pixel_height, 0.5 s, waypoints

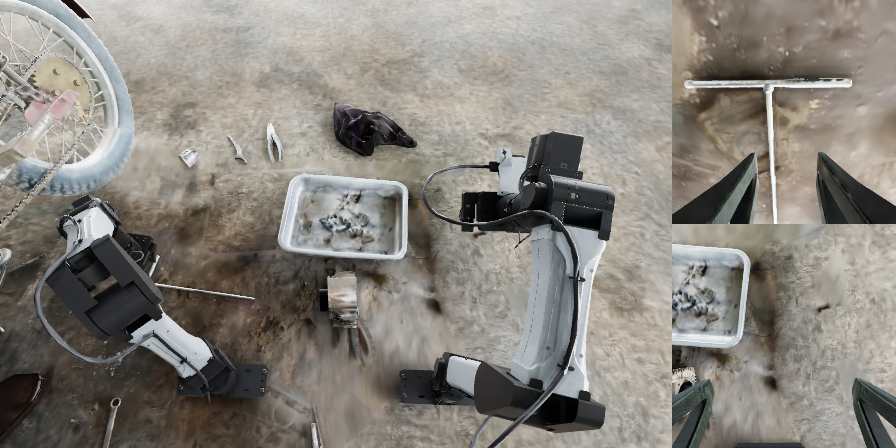R 287 557 349, 1 87 49, 100 1 -3, 98. L -484 800 347, -2 100 2, 14 -2 99, 42. Camera 884, -1 86 51, 100 1 0

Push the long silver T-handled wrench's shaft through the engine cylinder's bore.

L157283014497500497494
